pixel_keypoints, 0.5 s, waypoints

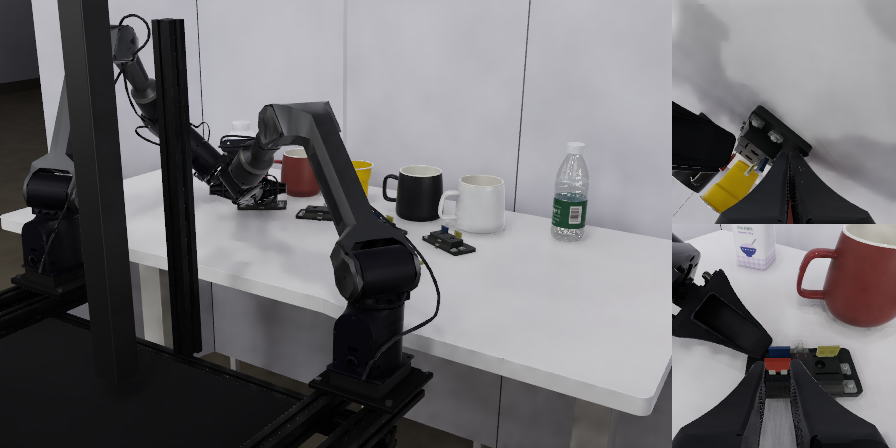R -169 -62 1633, -2 9 100, 100 0 2, 16. L -192 -62 1686, 72 68 11, -37 25 89, 0. Camera 500, 0 -95 -32

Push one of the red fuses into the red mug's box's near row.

R410448503411458503421458503 L362410503401477502403473502
